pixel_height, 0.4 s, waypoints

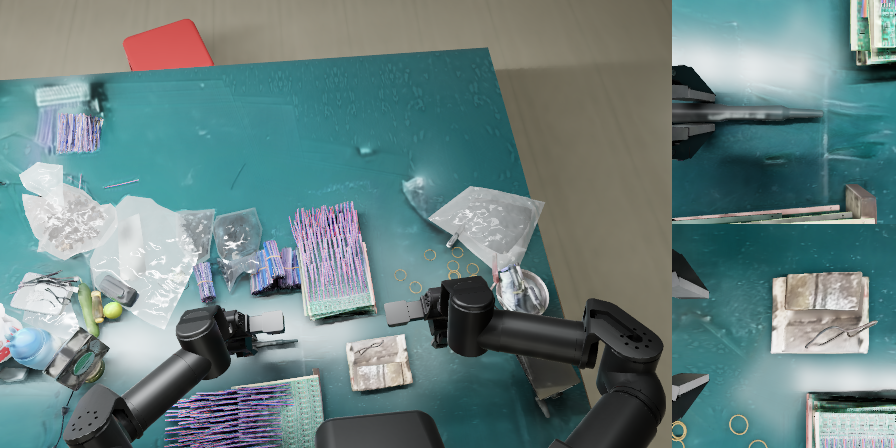R 232 1243 362, 0 100 0, -14 0 99, 66. L -199 1363 351, 20 98 3, 11 0 -99, 21. Camera 1385, 1 89 45, 100 -1 0

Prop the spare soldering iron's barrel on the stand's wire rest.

R434327142500500500501 L252344040501508502484
